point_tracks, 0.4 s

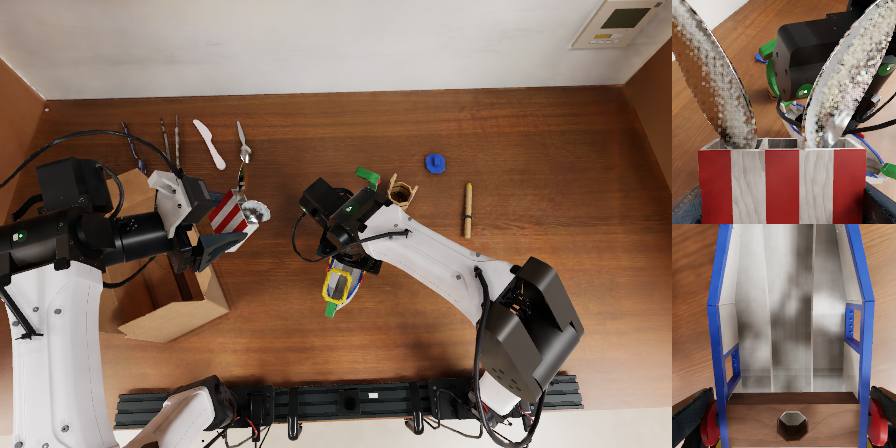R 32 62 734, 2 27 96, 95 31 -11, 76. L -155 -9 529, 78 -20 59, 47 82 -34, 66. Camera 793, 0 -36 -93
0: (353.1, 241.1, 0.618)
1: (329.3, 247.2, 0.739)
2: (374.1, 262.0, 0.729)
10: (140.2, 236.2, 0.457)
11: (241.3, 242.5, 0.514)
12: (219.7, 195.0, 0.543)

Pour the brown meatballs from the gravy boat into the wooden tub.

0: (352.7, 242.5, 0.615)
1: (335.3, 250.8, 0.732)
2: (361.7, 249.7, 0.734)
10: (140.2, 236.1, 0.458)
11: (240.4, 240.8, 0.515)
12: (220.4, 196.5, 0.542)
